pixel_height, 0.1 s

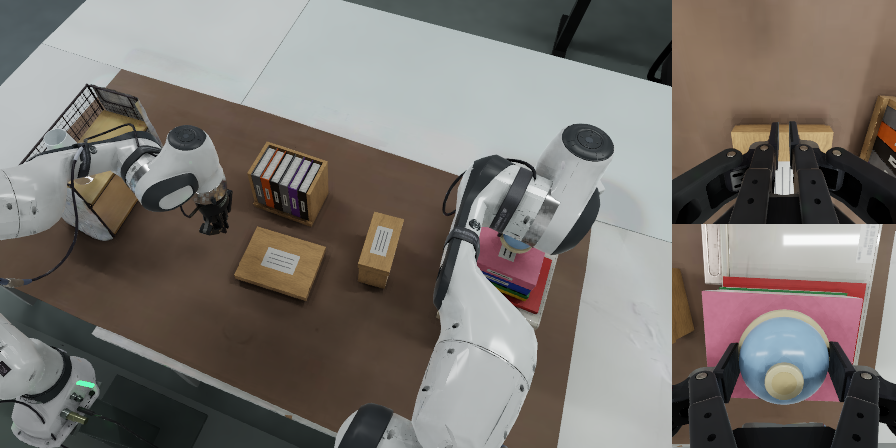R 361 854 464, 6 99 12, 93 0 -38, 66. L -284 1060 605, 0 100 0, 32 0 95, 12. Camera 1189, 0 87 50, 100 0 0

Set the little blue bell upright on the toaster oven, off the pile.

R530213335495496501460 L223227129500500500501
